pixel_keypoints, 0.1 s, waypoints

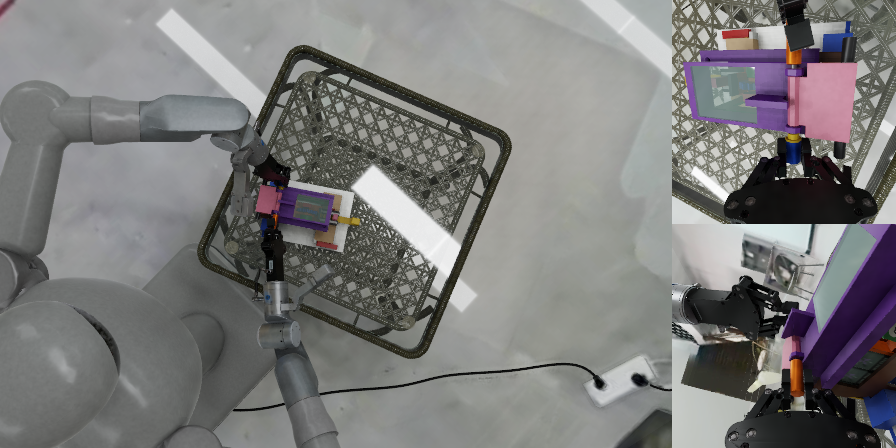R -147 1 1356, -7 -98 18, 31 15 94, 11. L -129 -99 1358, 29 36 89, -92 -15 37, 14. Camera 1491, 0 -10 -99

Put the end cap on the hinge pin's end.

R440578501436500504439502496 L424402500442436498450437502
